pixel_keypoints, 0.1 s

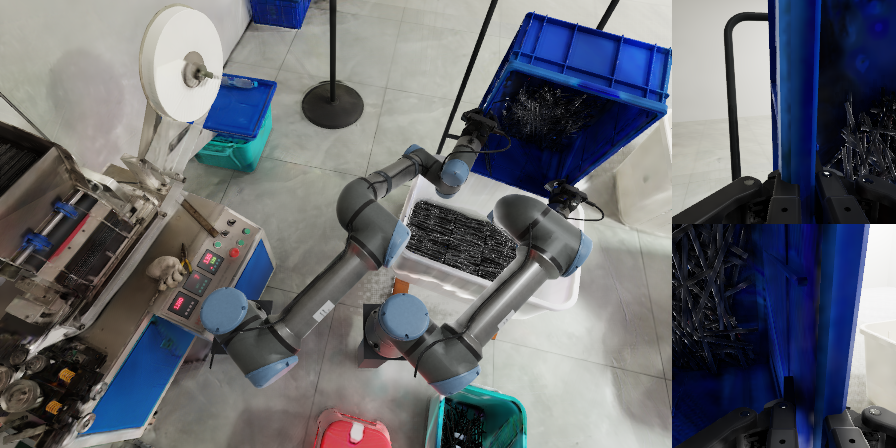R 867 -165 1300, 54 -69 48, 83 51 -22, 13. L 509 -389 1164, 50 -79 35, 87 45 -21, 7. Camera 1778, 2 -46 -89

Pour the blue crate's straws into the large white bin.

R723469504729434497735438500 L637374504653335499648332497
